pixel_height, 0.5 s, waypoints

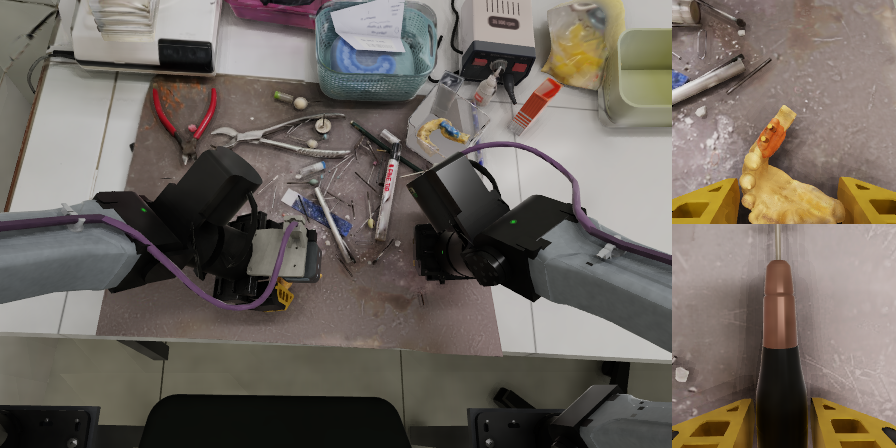R 197 659 221, 2 95 31, 100 -3 4, 24. L -3 658 183, 66 75 -3, -7 2 -100, 45. Camera 681, 8 93 36, 100 -9 0

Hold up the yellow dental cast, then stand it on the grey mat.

R438253021499499502476 L284277020498500502455
